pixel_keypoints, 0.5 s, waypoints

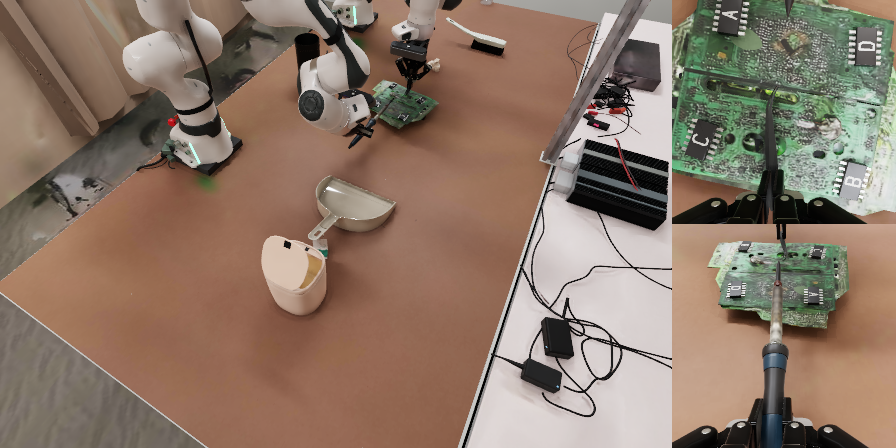R 87 -299 1218, 43 -6 90, 82 43 -37, 19. L 269 -507 1378, -1 65 76, -87 -38 31, 6. Camera 859, -2 -61 -79

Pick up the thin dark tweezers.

R512352500524360497529364503 L578247509571294507575296510
